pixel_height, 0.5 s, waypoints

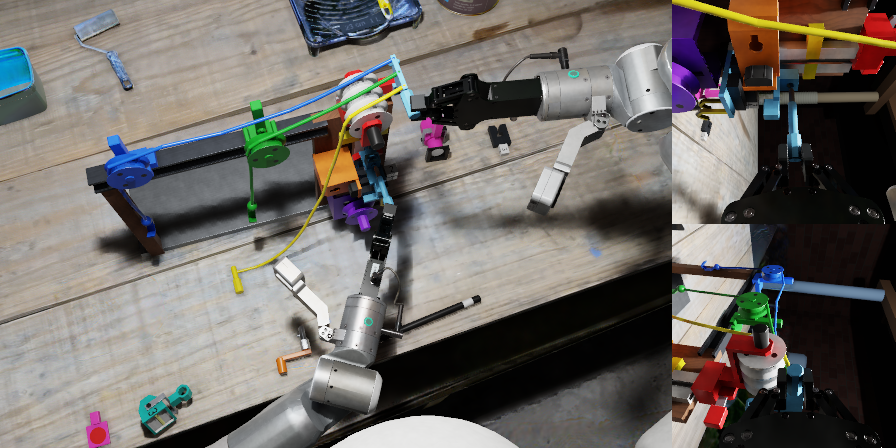R 101 627 413, -99 13 -2, -13 -99 -7, 14. L 77 841 368, 25 0 97, 1 -100 0, 12. Camera 1067, 0 92 39, 100 0 0

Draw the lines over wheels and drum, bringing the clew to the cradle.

R412142362493500516486 L389215226500500500488
